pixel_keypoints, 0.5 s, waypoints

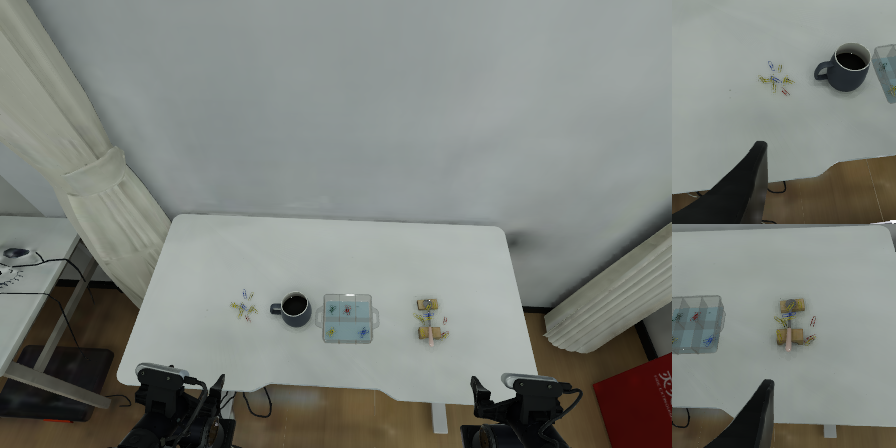R 322 311 740, -4 -23 97, 100 3 4, 100. L -276 299 746, 13 -23 96, 98 14 -10, 100. Camera 1135, -1 -57 -82

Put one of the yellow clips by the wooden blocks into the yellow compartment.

R695754518638704521685706517 L332726521387688524343677519
